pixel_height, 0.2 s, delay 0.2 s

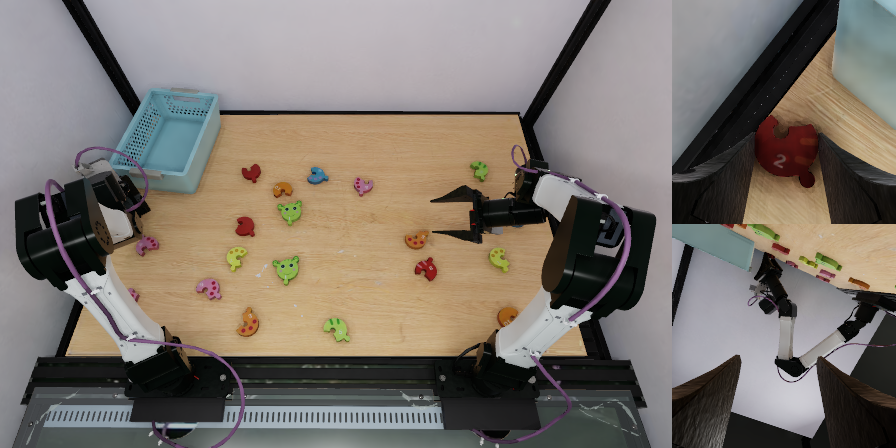R 221 702 426, -82 53 20, 2 38 -92, 62. L -534 831 533, -50 51 70, 81 0 59, 49. Camera 849, 0 86 50, 100 0 0

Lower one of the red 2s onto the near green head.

R439216148500500500501 L116196069501500501488
